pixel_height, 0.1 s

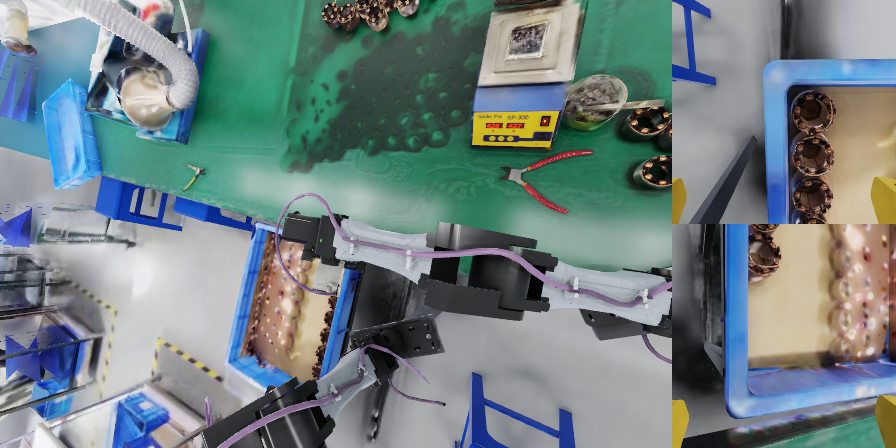R -358 653 -22, -48 82 -32, -88 -43 21, 93. L -456 653 -392, -8 95 -29, -96 1 27, 92. Camera 712, -47 88 9, 88 48 0

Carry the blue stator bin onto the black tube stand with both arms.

R341268058487501490501 L301410058500500499501
